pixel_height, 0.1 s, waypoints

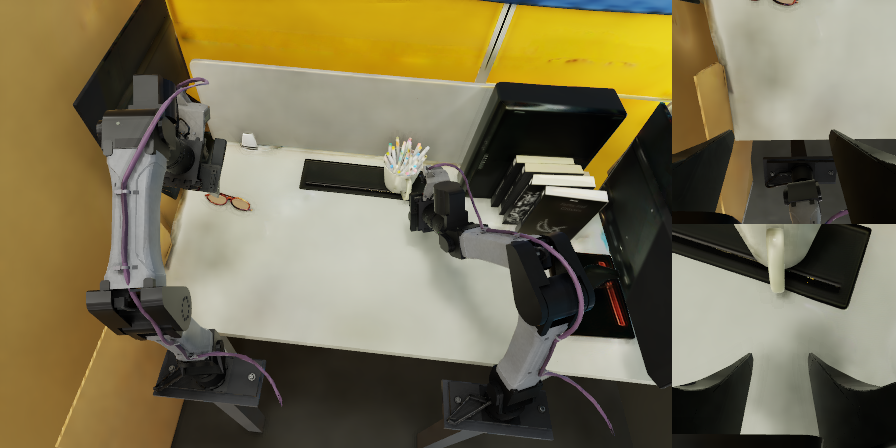R 246 891 616, -18 55 82, 98 0 21, 50. L -260 640 496, 5 88 47, 99 1 -13, 87. Camera 957, 2 84 55, 100 -3 0

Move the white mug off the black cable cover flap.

R415206067504499500501
